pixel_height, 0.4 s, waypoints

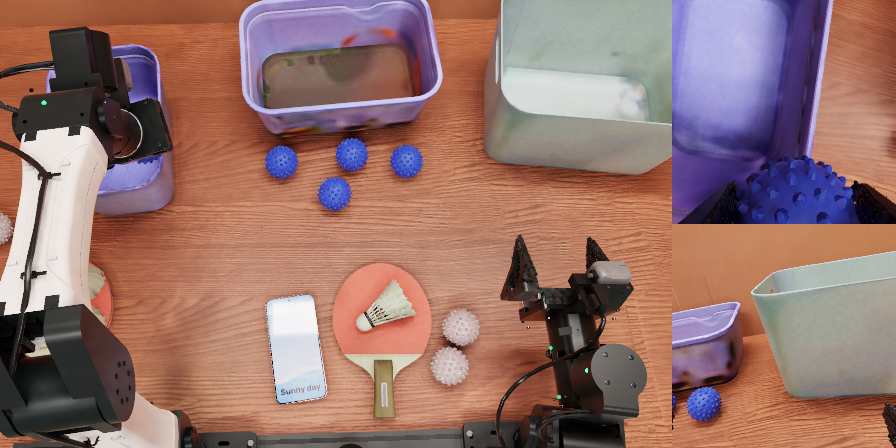R 285 710 231, -3 3 100, 99 16 2, 93. L -268 709 389, -4 91 42, 96 -8 27, 51. Camera 893, 0 94 35, 100 0 0

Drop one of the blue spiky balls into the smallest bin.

R557249183 L107130156501483490494
